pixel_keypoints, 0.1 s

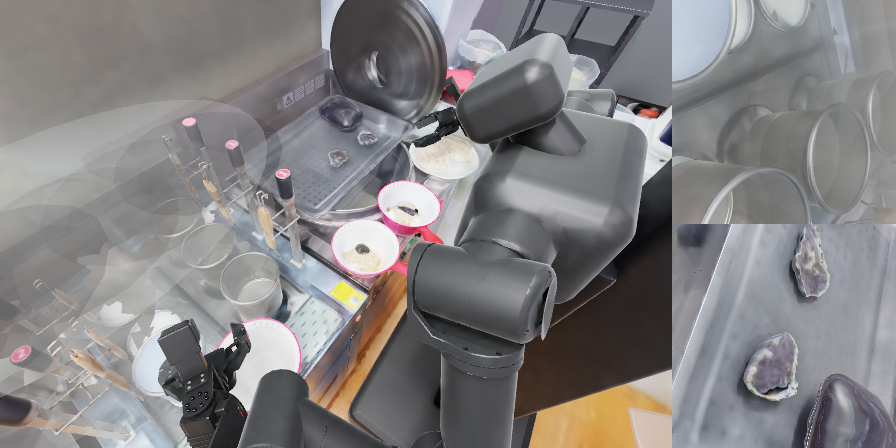R 260 -307 1067, -79 23 57, 24 -73 63, 108. L -265 229 619, -42 -17 89, 86 -38 33, 108. Camera 951, 0 -63 -77

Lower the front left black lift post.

R605341497570375510573354487 L367728473387655468343689489
